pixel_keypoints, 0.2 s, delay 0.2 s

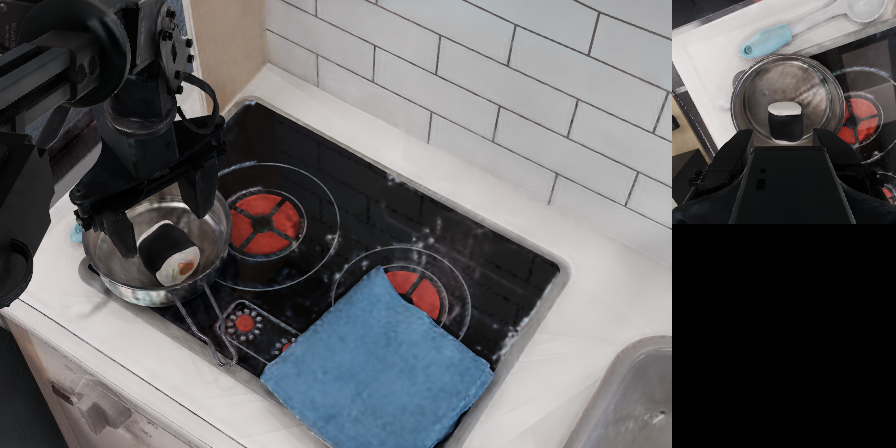R -110 -6 655, -1 59 81, 80 -49 36, 44. Camera 601, 0 -58 -82

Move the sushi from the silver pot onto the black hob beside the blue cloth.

R291284503280520503361451501
